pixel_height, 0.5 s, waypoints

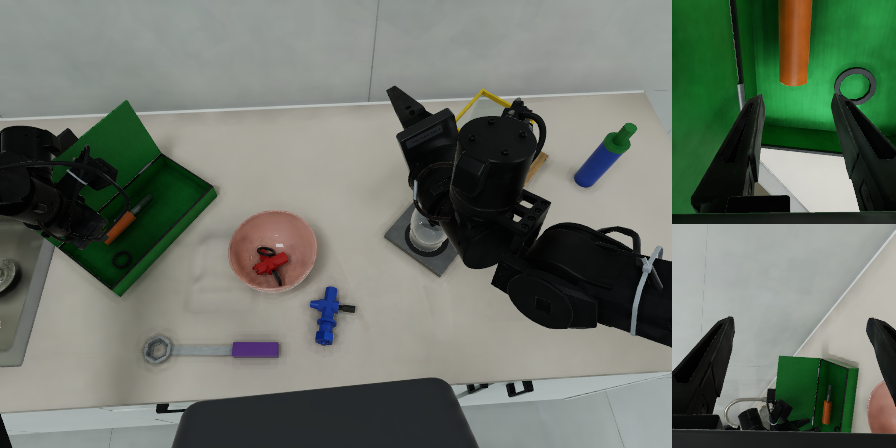R 80 389 338, -28 25 93, 37 92 -14, 76. L -412 649 338, -3 97 25, 82 17 -55, 42. Camera 722, 0 88 47, 100 0 0

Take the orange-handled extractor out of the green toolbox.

R405124334500500500501 L106236021502501505501
